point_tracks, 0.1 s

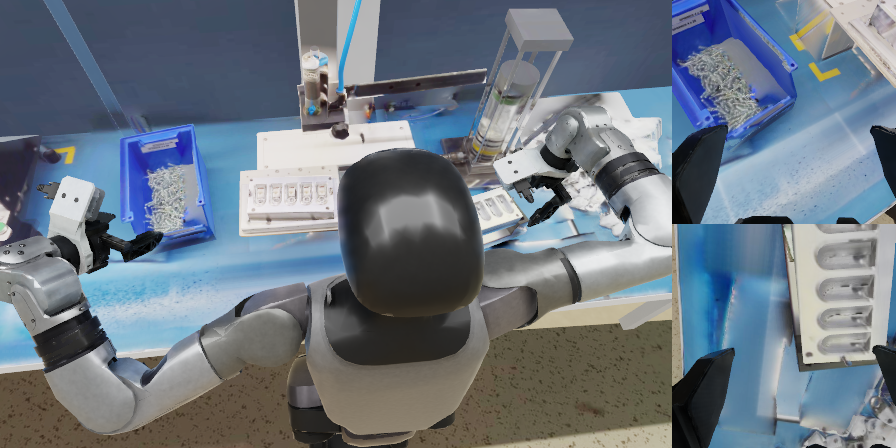R 316 -37 741, -14 58 81, -26 -81 53, 81. L -296 4 626, 34 -29 90, 92 32 -25, 81. Camera 740, 0 -54 -84
0: (558.4, 153.2, 0.645)
1: (534.3, 226.2, 0.715)
2: (505.6, 180.5, 0.768)
10: (56.5, 256.0, 0.519)
11: (161.0, 238.3, 0.614)
12: (105.3, 216.1, 0.639)

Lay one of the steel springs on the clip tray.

0: (587.5, 149.7, 0.630)
1: (549.9, 225.3, 0.695)
2: (520.8, 177.7, 0.748)
10: (56.6, 255.9, 0.519)
11: (161.1, 238.3, 0.614)
12: (105.4, 216.0, 0.639)
